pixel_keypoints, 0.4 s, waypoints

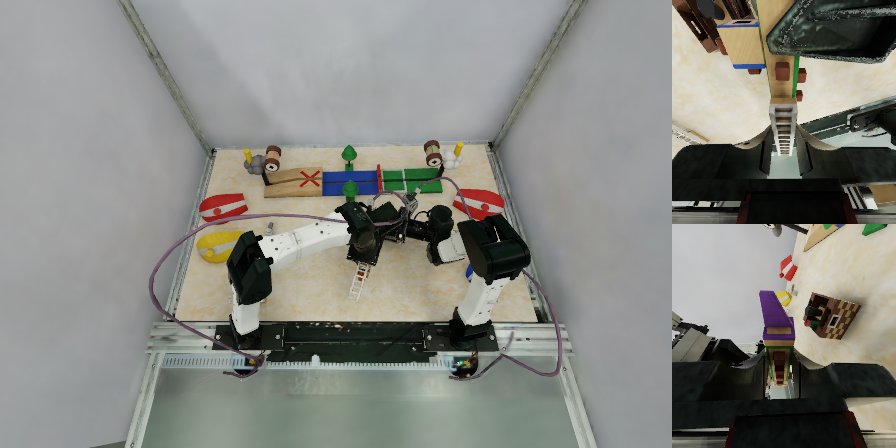R 124 23 958, -94 -23 27, 20 30 93, 31. L 82 110 897, 19 31 93, 93 24 -27, 31. Camera 972, -4 -49 -87

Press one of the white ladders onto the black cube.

R579524489539510500538512469 L524547536530563538523559527
